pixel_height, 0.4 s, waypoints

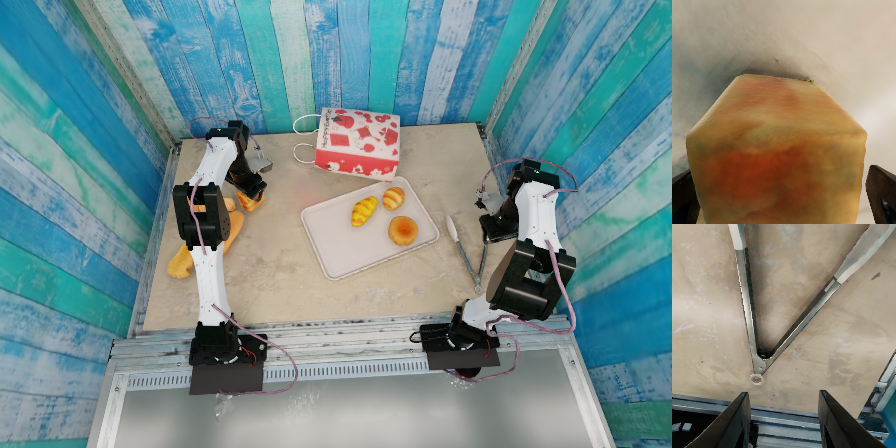R 394 844 430, 0 100 -1, 96 1 27, 34. L -291 910 638, 0 100 4, 78 2 -63, 80. Camera 980, -2 87 49, 100 2 0

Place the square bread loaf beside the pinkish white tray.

R492239136500500500501 L250196049495501500499
